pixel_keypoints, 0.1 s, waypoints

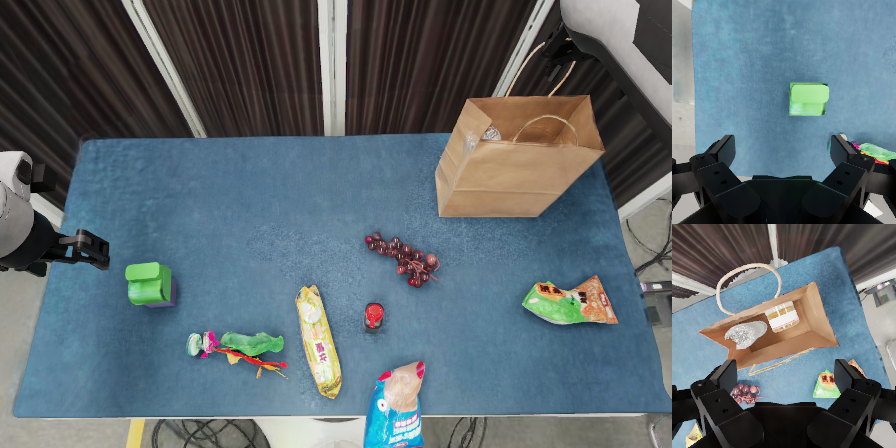R 331 -186 581, 7 27 96, 93 33 -16, 85. L -388 62 653, 2 39 92, 99 -11 2, 85. Camera 857, -2 -38 -92

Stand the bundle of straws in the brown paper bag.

R803194498711277498788307499 L184519500274557500204567501
